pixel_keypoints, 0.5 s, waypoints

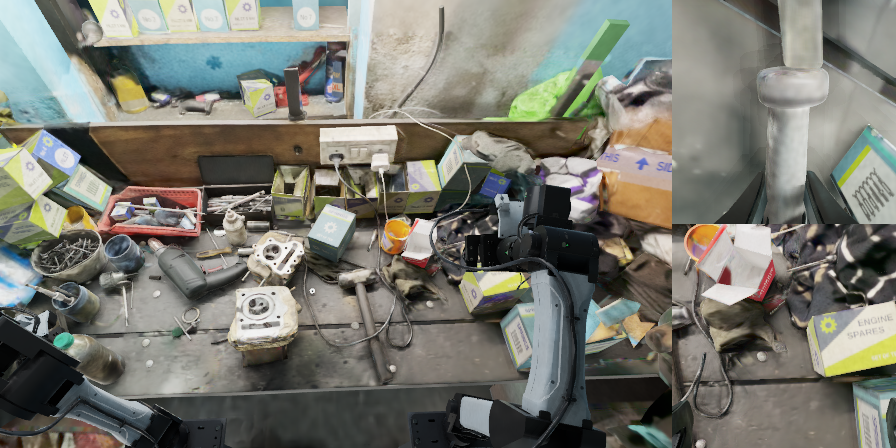R 307 60 764, -4 9 99, 100 0 4, 98. L -631 318 906, 7 49 87, 83 -51 22, 19. Camera 965, 1 -57 -82

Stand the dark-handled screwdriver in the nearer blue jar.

R684543500 L138630316184658334173666334
